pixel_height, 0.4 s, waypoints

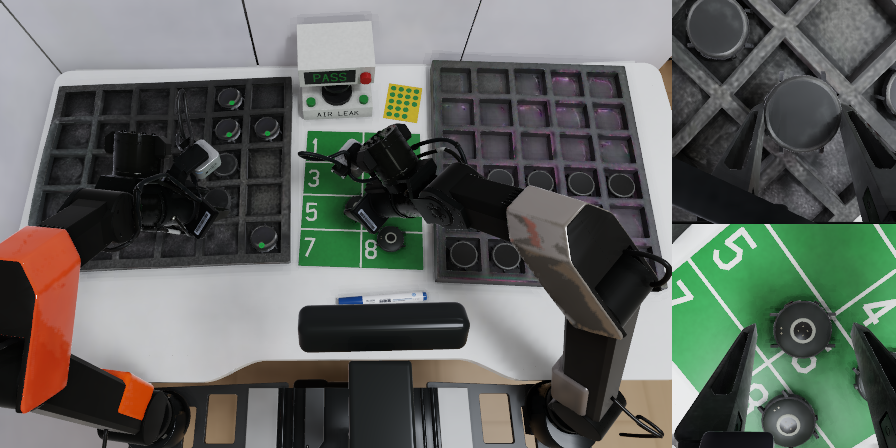R 29 736 320, -43 84 34, 62 1 78, 59. L -209 720 310, 38 83 40, 73 0 -68, 46. Camera 790, -1 94 35, 100 2 0

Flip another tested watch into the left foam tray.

R360207020499500499501 L221200043499500500488
